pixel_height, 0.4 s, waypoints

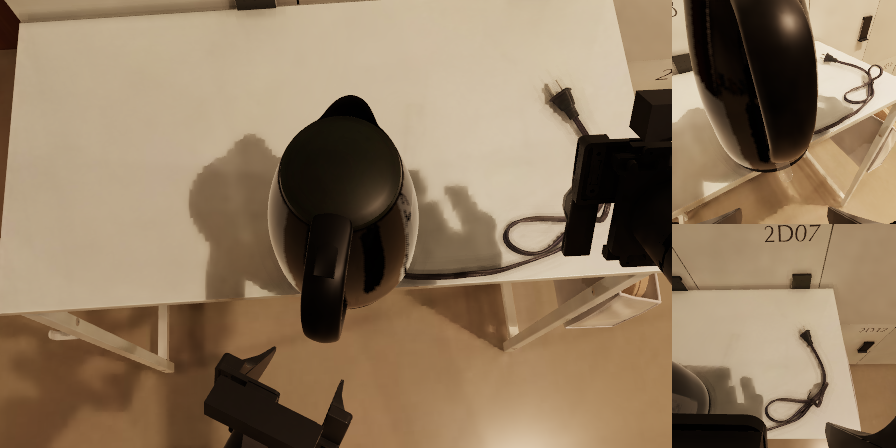R 232 562 197, -3 65 76, 100 0 5, 74. L -45 709 67, 40 37 84, 90 2 -43, 74. Camera 785, -2 95 31, 100 2 0

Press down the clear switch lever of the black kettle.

R613205223 L303376074501500499500
